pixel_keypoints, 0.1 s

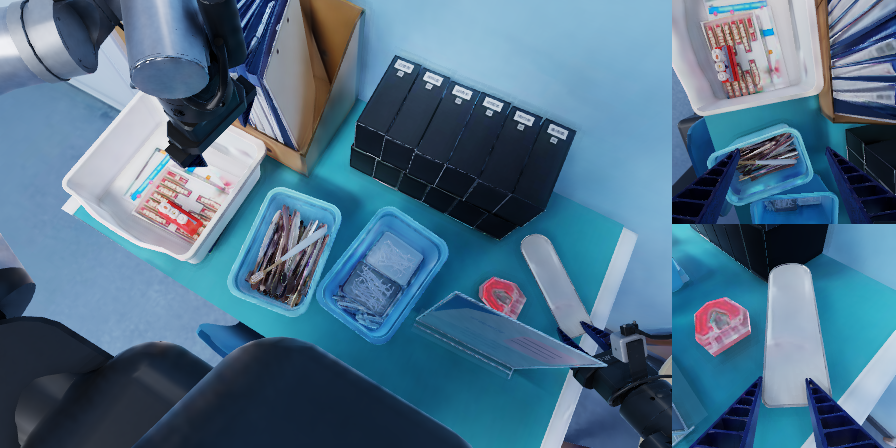R 451 199 781, -25 -53 81, 95 -30 10, 43. L -179 -130 645, -11 17 98, 63 -75 20, 87. Camera 867, 0 -32 -95

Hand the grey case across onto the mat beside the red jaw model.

R778732516727655517736651511 L372327500411341500363416499
